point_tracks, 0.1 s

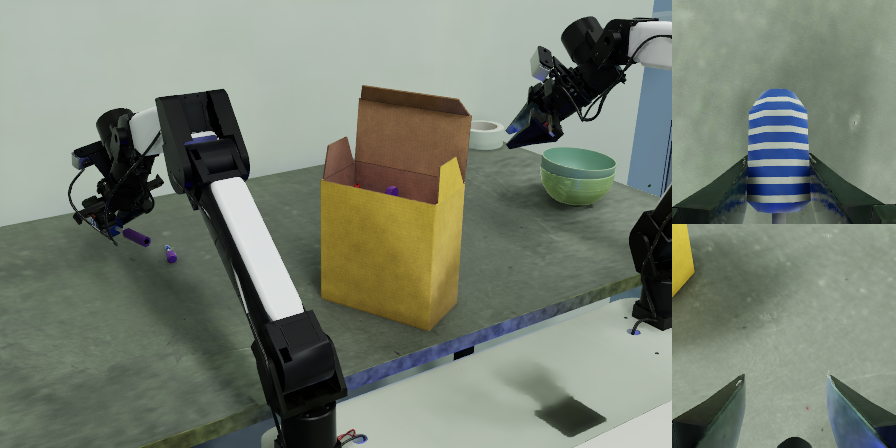R 290 -144 1324, -69 53 49, 15 -56 81, 43. L -379 4 1364, -41 57 72, 65 -37 66, 31. Camera 592, 0 -92 -38
0: (574.6, 91.7, 1.265)
1: (513.7, 145.6, 1.298)
2: (512.7, 127.3, 1.350)
10: (126.8, 183.5, 1.278)
11: (123.4, 220.8, 1.381)
12: (98.2, 232.1, 1.347)

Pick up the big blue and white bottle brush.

0: (546.1, 79.9, 1.287)
1: (482.3, 127.5, 1.324)
2: (479.1, 101.7, 1.367)
10: (149.4, 159.8, 1.282)
11: (145.4, 194.5, 1.387)
12: (136.6, 200.8, 1.376)
